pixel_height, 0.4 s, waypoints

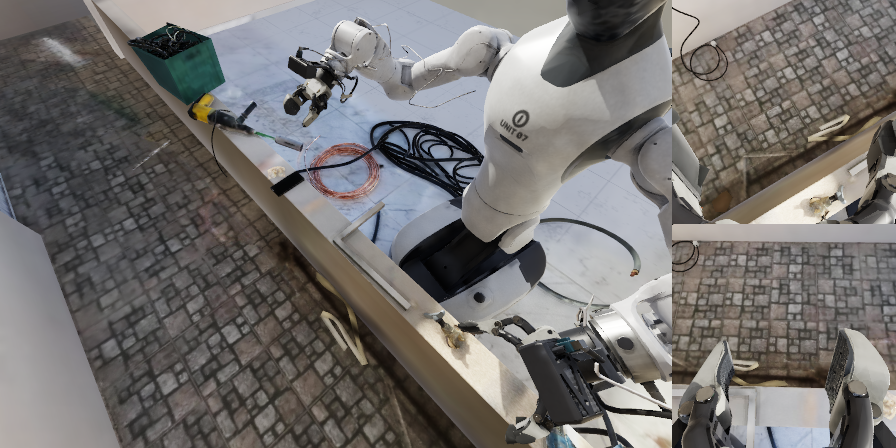R -108 514 672, -63 51 -58, -68 0 73, 71. L 193 447 37, -79 59 -17, -21 -1 98, 120. Camera 1092, 0 84 54, 100 0 0

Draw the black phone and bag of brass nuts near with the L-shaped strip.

R323138458538503458499
